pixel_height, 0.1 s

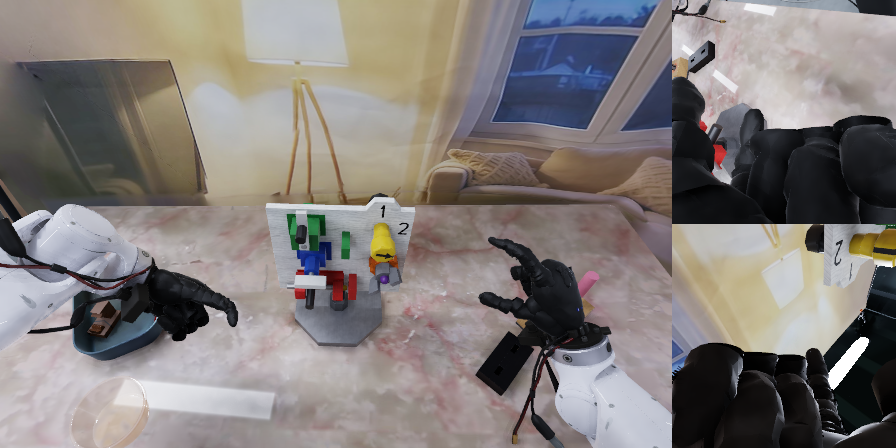R 245 453 353, -96 -2 27, -21 68 -70, 60, tips -33 -115 184, -29 -190 189, -18 -134 104, -4 -136 98, 14 -135 95. L -172 519 310, 99 0 -10, 1 99 12, 35, tips 5 130 196, 7 177 185, 1 131 108, 14 131 99, 30 132 94. Camera 720, 0 71 71, 100 0 0

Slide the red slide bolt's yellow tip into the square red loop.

R492269267500500500501i500500500l500500500 L235318184489491486501
